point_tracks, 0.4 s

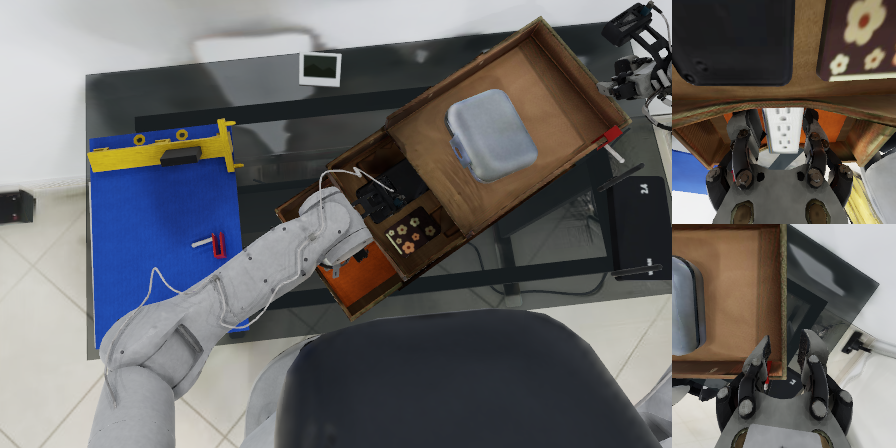R 492 -256 937, -27 -20 94, 82 -56 12, 39. L 31 29 1030, 14 10 98, 57 81 -17, 55. Camera 1056, 0 -20 -98
0: (669.1, 76.6, 0.824)
1: (598.2, 89.9, 0.933)
2: (623.0, 72.6, 0.941)
10: (343.8, 233.2, 0.912)
11: (362.5, 254.1, 1.024)
12: (340.7, 223.1, 1.036)

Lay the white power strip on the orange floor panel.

0: (669.1, 76.5, 0.824)
1: (597.7, 90.0, 0.933)
2: (623.2, 72.3, 0.941)
10: (344.4, 232.5, 0.913)
11: (358.3, 245.9, 1.027)
12: (346.6, 229.4, 1.034)
